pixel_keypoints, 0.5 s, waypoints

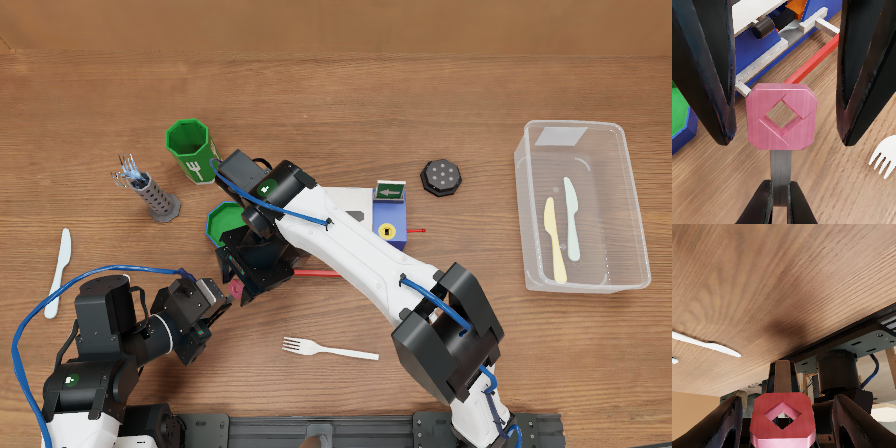R -151 99 724, -48 66 58, 64 72 -28, 45. L -178 128 742, 61 -23 75, 63 72 -29, 8. Camera 861, -1 -35 -94

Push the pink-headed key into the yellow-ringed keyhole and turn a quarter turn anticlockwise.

R433521495391572498413617500 L318669500391629501383614498
